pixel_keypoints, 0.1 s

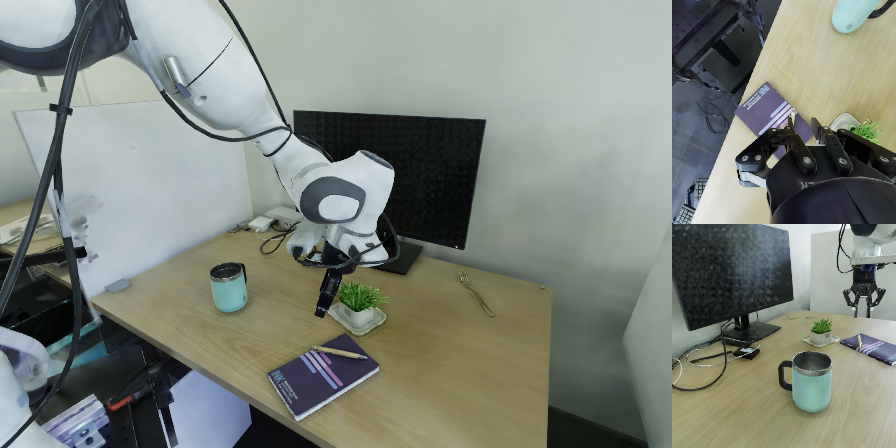R -31 179 739, -30 85 43, 16 -40 90, 36. Camera 600, -2 -91 -41

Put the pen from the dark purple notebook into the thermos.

R524575494498646505504624496
